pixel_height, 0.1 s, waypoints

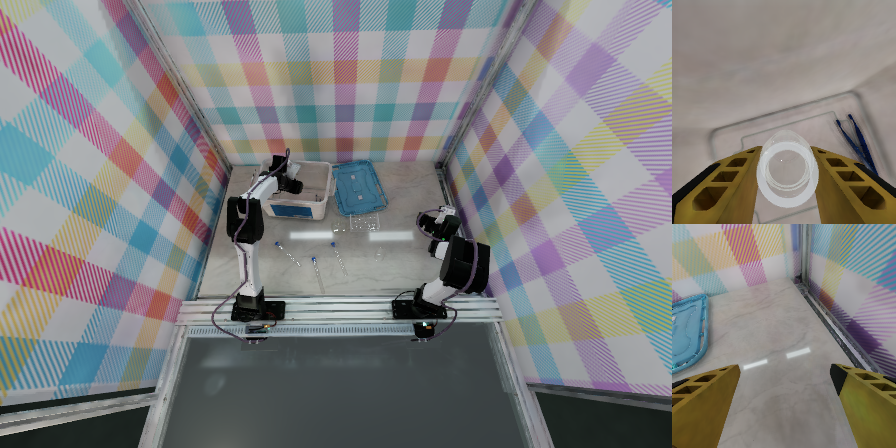R 412 877 542, 15 45 88, 97 13 -22, 93. L -211 880 727, 20 82 53, 93 1 -38, 43. Camera 963, -1 86 51, 100 2 0

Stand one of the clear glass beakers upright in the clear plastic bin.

R434218086500500500500 L295187075499501499494
